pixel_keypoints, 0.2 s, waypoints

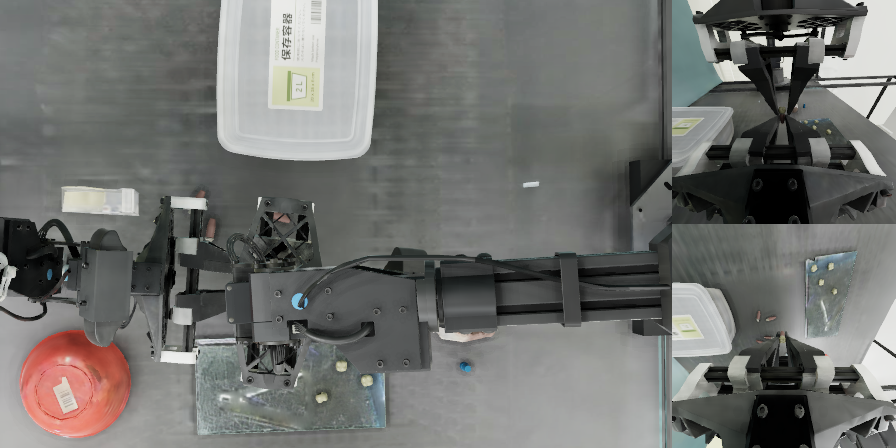R -54 56 725, -7 2 100, -10 99 -3, 10. L -66 56 752, 99 6 9, -6 100 -1, 7. Camera 859, 8 -1 -100

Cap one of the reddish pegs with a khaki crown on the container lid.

R441603504444554504439626503 L302577501430603500432572500
